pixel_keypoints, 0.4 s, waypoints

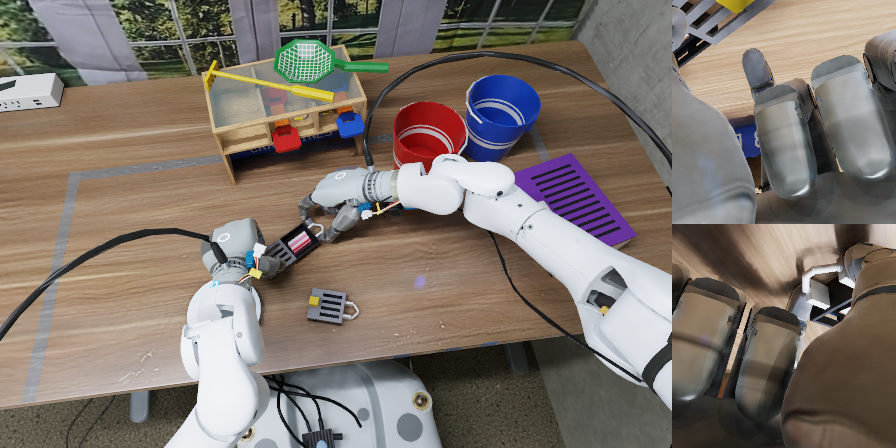R -37 12 856, -23 62 75, 65 67 -36, 27, tips -57 -143 233, -53 -179 234, -23 -143 136, -2 -144 133, 17 -150 125. L -124 53 782, 13 36 92, -66 -66 35, 37, tips -80 140 220, -80 186 221, -45 148 126, -24 151 123, -4 157 116. Camera 772, -1 -47 -89

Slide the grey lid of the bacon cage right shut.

R495448500478504494485514506 L407526522420542518437571521t500500500i500500500
